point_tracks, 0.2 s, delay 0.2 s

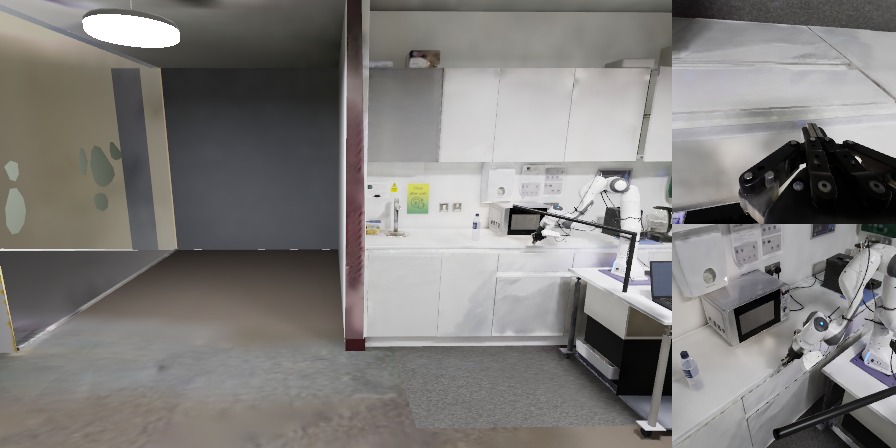R 1532 146 2905, -20 78 59, -98 -14 -15, 0. Camera 789, 0 -98 -21
0: (541.9, 230.9, 2.834)
1: (534.9, 243.0, 2.906)
2: (532.6, 242.7, 2.903)

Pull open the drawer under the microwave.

0: (542.2, 244.3, 2.788)
1: (534.7, 249.8, 2.898)
2: (532.2, 249.8, 2.897)
